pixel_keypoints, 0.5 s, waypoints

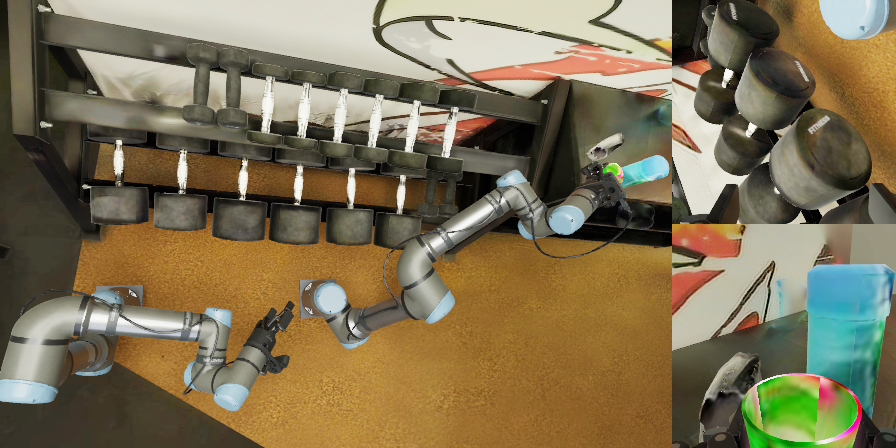R 851 -154 1244, 75 -48 46, 54 84 -2, 64. L -162 252 1228, 35 -59 73, -69 36 63, 84. Camera 1757, 26 -18 -95

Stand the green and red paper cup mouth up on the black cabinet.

R753450511767417510775434511 L429669500438628498457618502
